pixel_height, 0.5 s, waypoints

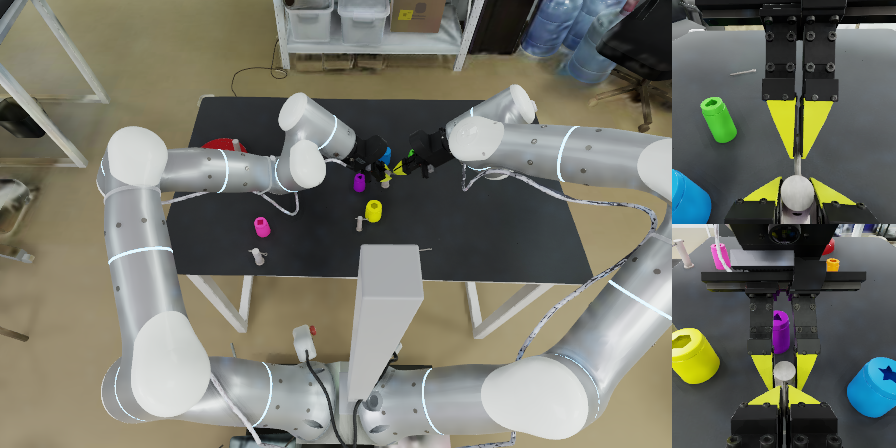R 176 899 699, -71 71 1, 2 0 100, 3. L 139 921 700, 71 71 -1, -1 0 -100, 19. Camera 969, -1 87 50, 100 1 0

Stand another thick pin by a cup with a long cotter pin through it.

R394171072500500500497 L386176049500500500481
